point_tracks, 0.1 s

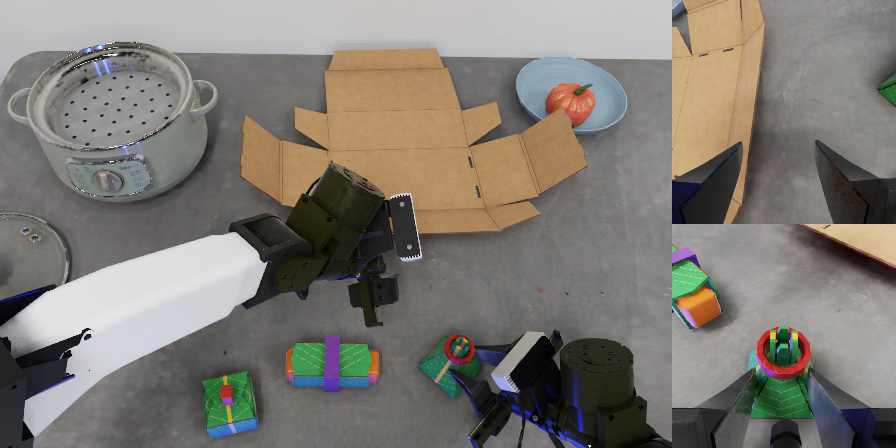R 161 173 673, -58 -16 80, 71 -58 40, 37. L 65 37 679, 50 7 86, 15 98 -16, 50. Camera 689, 1 -57 -82
0: (553.4, 404.4, 0.577)
1: (451.9, 379.6, 0.662)
2: (479.9, 348.2, 0.685)
10: (340.5, 251.6, 0.576)
11: (392.6, 281.7, 0.674)
12: (383.6, 226.7, 0.685)

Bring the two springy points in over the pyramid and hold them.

0: (542.2, 423.1, 0.560)
1: (438.7, 391.1, 0.641)
2: (464.8, 361.6, 0.663)
10: (322.1, 249.3, 0.586)
11: (373.4, 268.8, 0.690)
12: (368.0, 217.5, 0.692)
